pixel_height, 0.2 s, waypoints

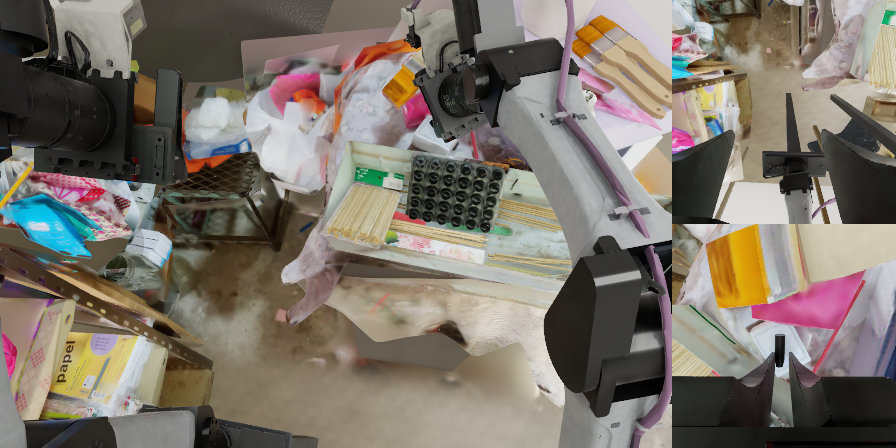R 109 588 418, -25 82 51, 88 -3 48, 14. L -239 406 260, 6 87 49, 99 1 -15, 87. Camera 716, -7 91 41, 100 8 0

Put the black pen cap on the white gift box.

R444123138501499500512 L140164310500500500500
